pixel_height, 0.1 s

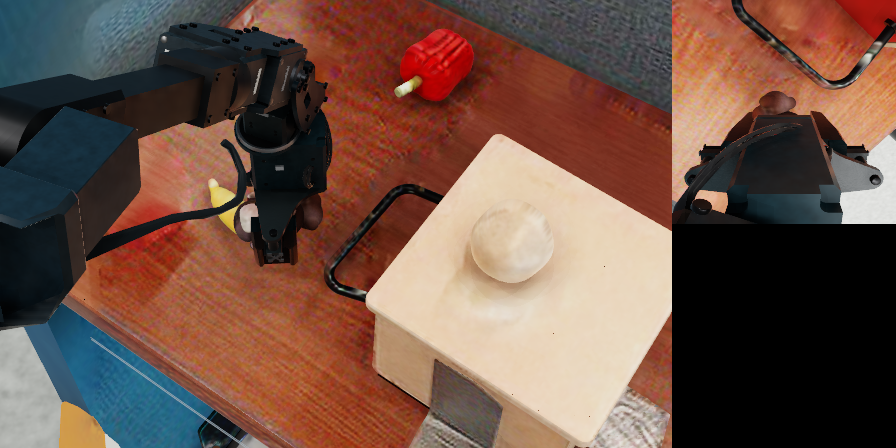R -41 586 405, 1 100 1, 4 1 -100, 43. Camera 638, 0 82 57, 100 0 0

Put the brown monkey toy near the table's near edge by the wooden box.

R270213063500497499495
